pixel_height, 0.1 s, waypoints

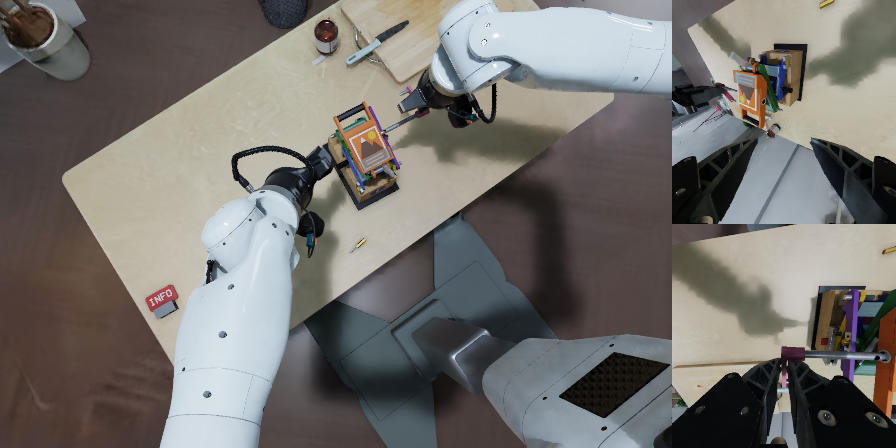R 165 719 358, -7 98 16, -88 1 -48, 5. L -53 661 215, 20 74 64, -76 53 -38, 64. Camera 903, 0 99 17, 100 0 0

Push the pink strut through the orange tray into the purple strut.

R421103183500500499495 L306164241500500500499
